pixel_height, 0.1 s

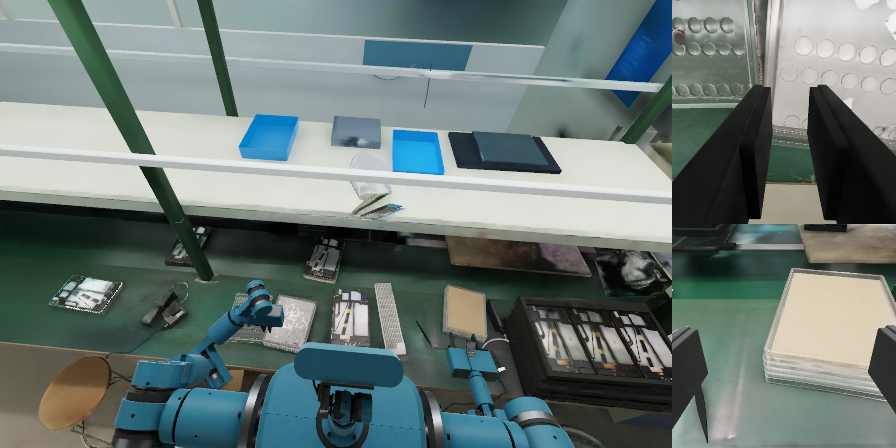R 486 1112 458, 10 34 94, 99 -2 -10, 72. L -242 1166 512, -1 100 -1, 100 1 -8, 15. Camera 1252, 2 74 67, 100 -2 0

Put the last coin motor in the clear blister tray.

R462338140500500500500 L282333089500508499501
